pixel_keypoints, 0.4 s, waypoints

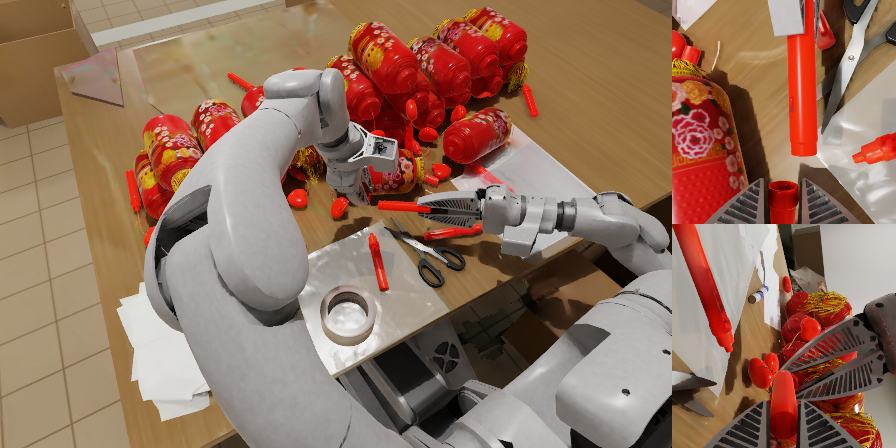R 183 -35 830, -95 -9 30, -16 -70 -70, 20. L 64 -60 862, 28 36 89, -20 93 -31, 23. Camera 749, 0 -58 -81

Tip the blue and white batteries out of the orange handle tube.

R649477504587475497587465514 L516418500529465504530452496
